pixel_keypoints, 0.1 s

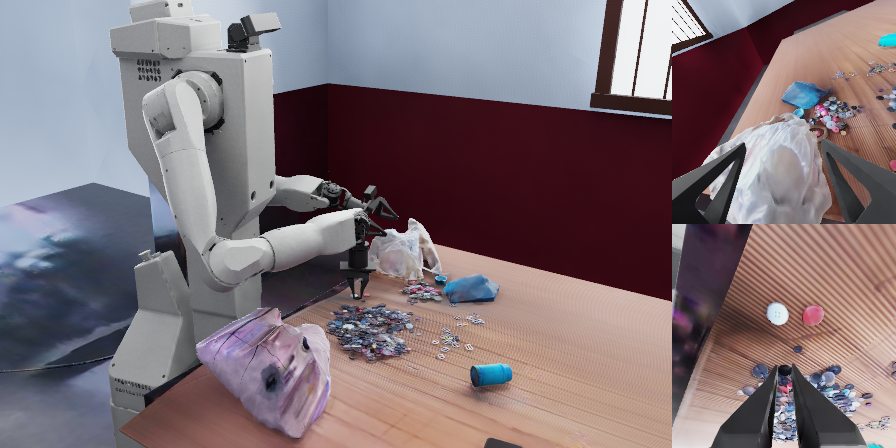R 62 204 1934, 0 96 28, 100 1 0, 17. L 165 3 2090, 88 44 -20, -45 58 -68, 89. Camera 880, 0 -94 -34

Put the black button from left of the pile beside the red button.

R522545500516603501526603501
